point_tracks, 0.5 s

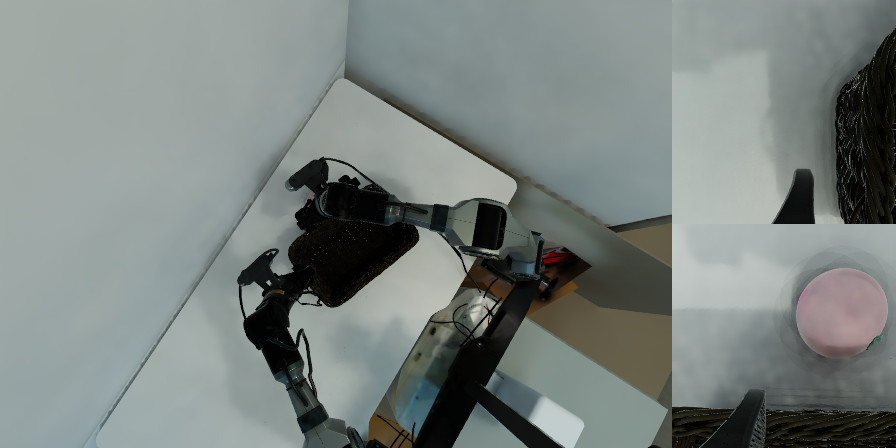R -29 -48 932, -16 -4 99, 78 -62 10, 100. L -102 125 916, 11 -24 96, 75 -61 -24, 66. Camera 1070, 0 -13 -99
0: (331.3, 202.9, 0.813)
1: (304.2, 219.3, 0.926)
2: (343.4, 188.4, 0.938)
10: (280.0, 299.1, 0.801)
11: (306.0, 266.5, 0.906)
12: (279.6, 287.7, 0.926)

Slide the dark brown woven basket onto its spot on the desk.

0: (331.3, 202.9, 0.813)
1: (304.2, 219.3, 0.925)
2: (343.4, 188.3, 0.938)
10: (286.7, 284.9, 0.844)
11: (309.8, 259.1, 0.953)
12: (288.2, 276.4, 0.969)
